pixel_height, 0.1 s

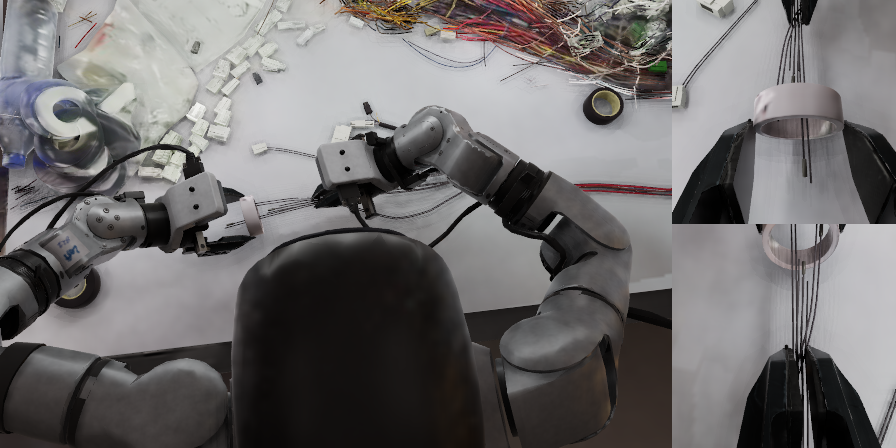R -19 700 197, -74 63 -23, -29 1 96, 6. L -117 693 171, 75 62 22, 29 -1 -96, 49. Camera 742, 0 97 23, 100 0 0

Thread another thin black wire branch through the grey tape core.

R321199042500500500497 L264214046502500500457
